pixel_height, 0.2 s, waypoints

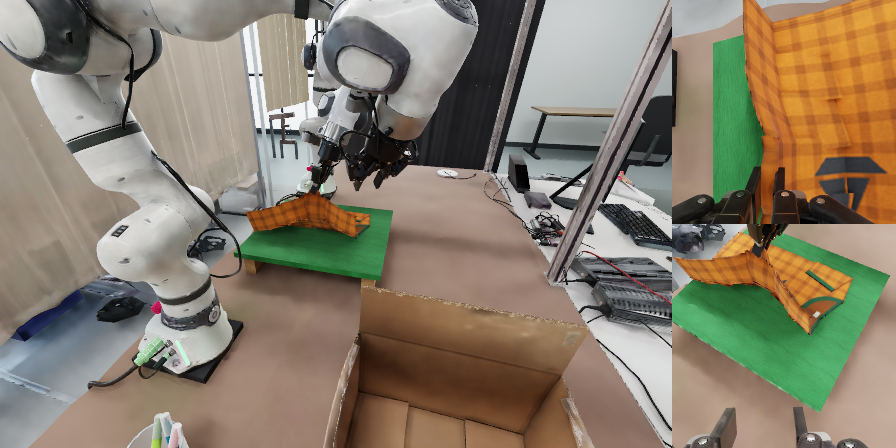R 68 228 587, -18 82 54, 95 0 31, 44. L -74 379 913, -38 90 -22, 28 34 90, 12. Camera 649, 0 49 87, 100 0 0

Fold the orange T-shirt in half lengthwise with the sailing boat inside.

R367183421500501500501 L314186281497499501488
